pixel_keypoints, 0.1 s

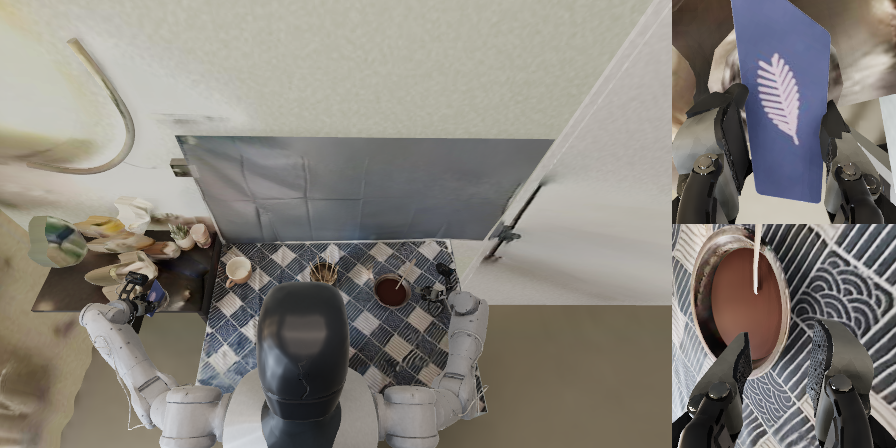R 335 266 1449, -51 -6 86, 77 40 49, 36. L -683 289 1350, 9 2 100, 98 19 -10, 40. Camera 1424, 3 -56 -82

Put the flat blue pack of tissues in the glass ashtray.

R607610500580597502587602498 L295627496325620495306613497
